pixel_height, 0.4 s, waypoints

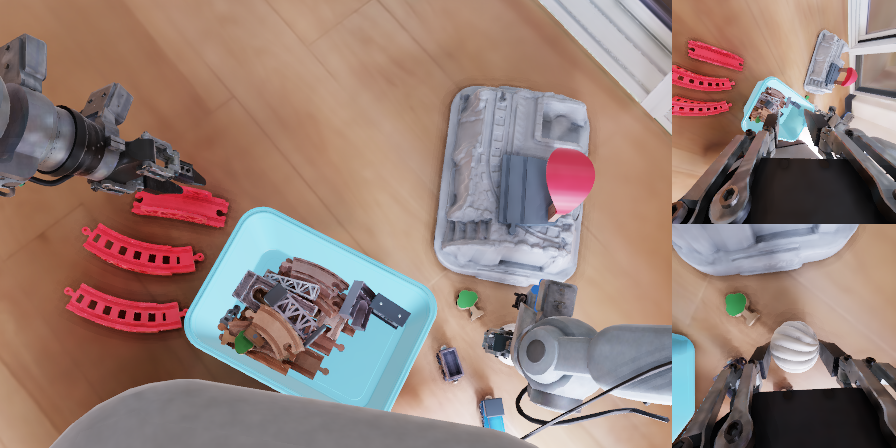R 268 1180 115, 3 99 14, 98 0 -21, 59. L -173 853 269, 52 85 3, 84 -52 13, 34. Camera 1203, 0 97 25, 100 0 0

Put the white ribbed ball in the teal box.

R515344046500500500459 L187184351500500500501
